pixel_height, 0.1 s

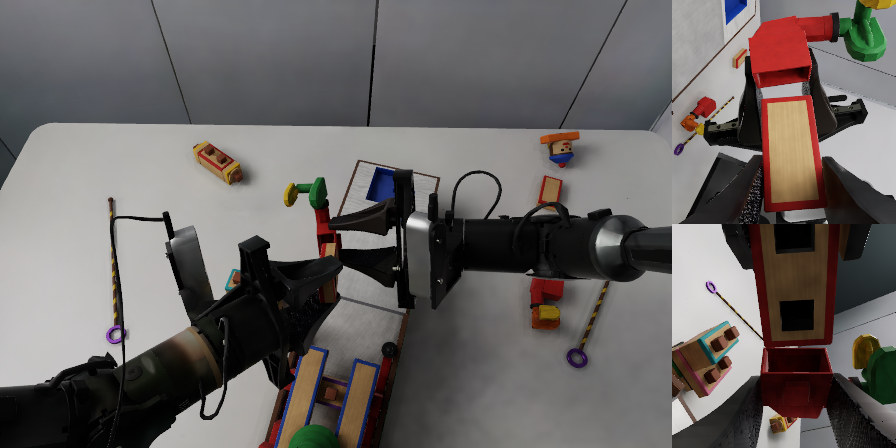R 8 466 311, -97 19 17, -9 -87 48, 36. L -10 433 238, 74 21 63, -9 -91 41, 31. Camera 665, 0 81 58, 100 0 0

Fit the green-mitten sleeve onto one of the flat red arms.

R343244197498498502486 L326282234500500500487
